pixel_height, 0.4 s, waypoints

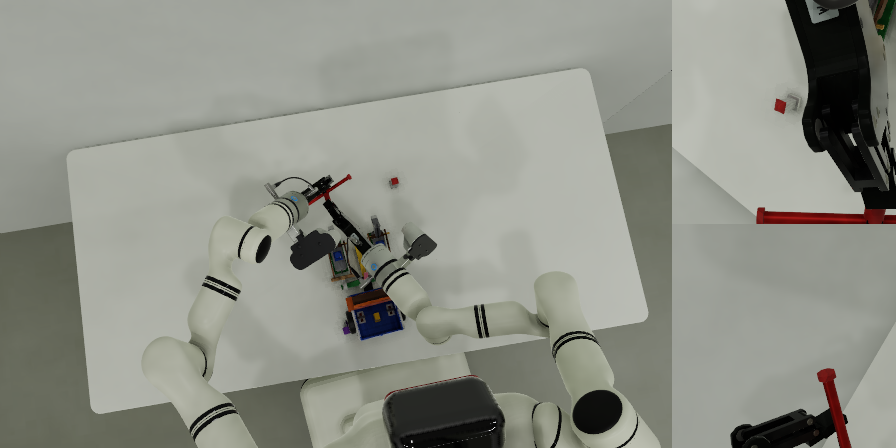R -20 1222 235, -58 32 75, 38 92 -10, 11. L -40 1224 280, 36 80 48, -74 56 -38, 30. Camera 1385, -1 99 16, 100 1 0

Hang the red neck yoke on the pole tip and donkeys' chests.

R331207163500500500489 L314192189499500500501
